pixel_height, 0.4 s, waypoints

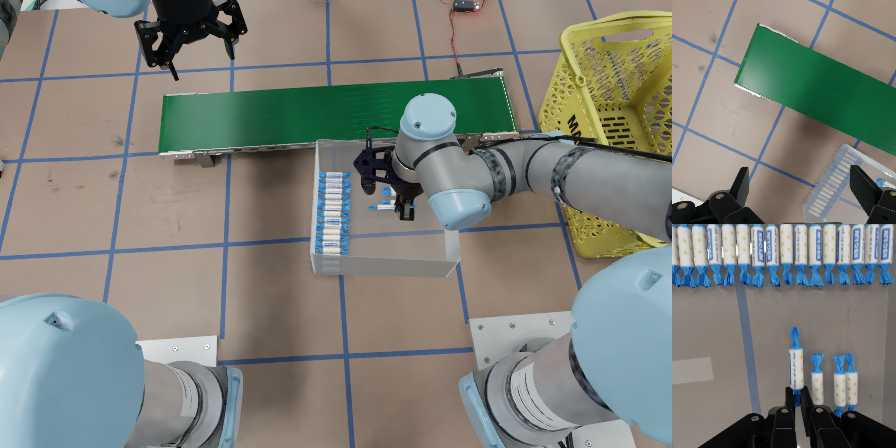R 128 854 403, -1 100 0, 4 0 100, 11. L -210 554 503, -5 100 -2, 88 5 48, 89. Camera 897, -1 92 39, 100 1 0

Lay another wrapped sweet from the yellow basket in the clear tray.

R400208035500500500489 L204067342500500500501
